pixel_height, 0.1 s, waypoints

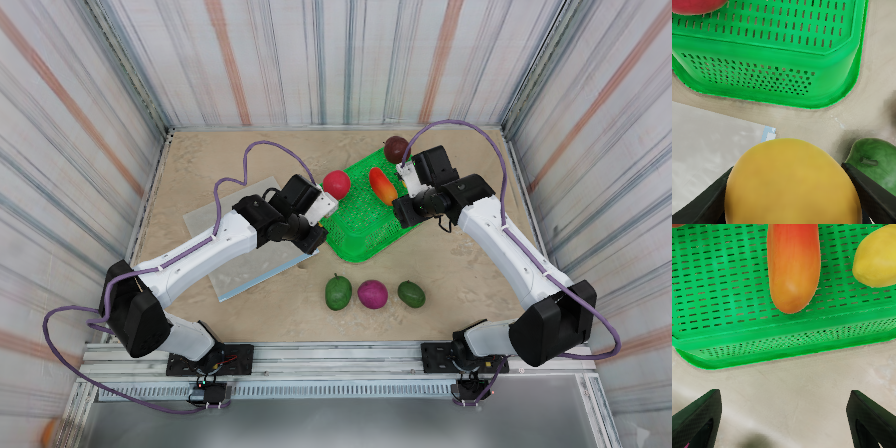R 171 756 473, -19 88 44, 90 -2 44, 66. L -53 786 423, 33 88 35, 72 0 -70, 53. Camera 956, 0 87 49, 100 0 0

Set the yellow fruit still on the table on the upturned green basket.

R421223209499499500501 L327223175499499500496
